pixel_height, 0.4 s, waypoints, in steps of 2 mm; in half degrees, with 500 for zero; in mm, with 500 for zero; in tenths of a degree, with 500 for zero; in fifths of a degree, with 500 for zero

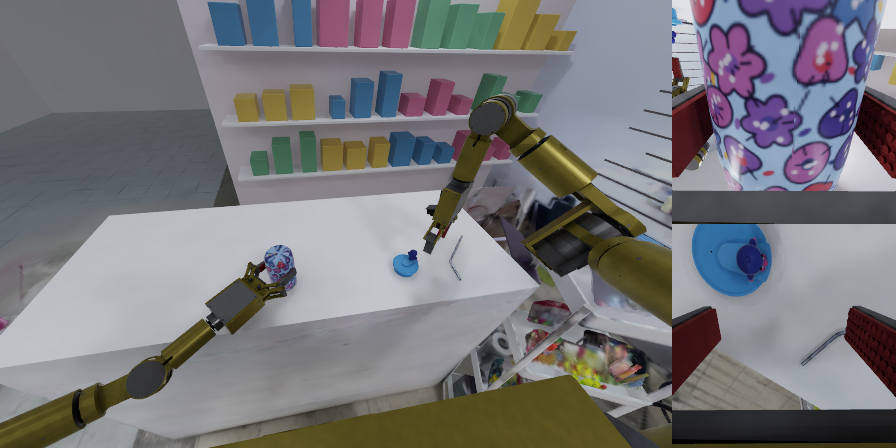R 298 474 470, 0 100 0, 68 0 73, 81. L -135 506 411, 61 -2 79, -79 6 61, 75. Base. Head -10 42. Camera 1590, 1 65 76, 100 -2 0

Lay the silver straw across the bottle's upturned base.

R459245554500575499486 L284267537502500503459 B500500499 E500500
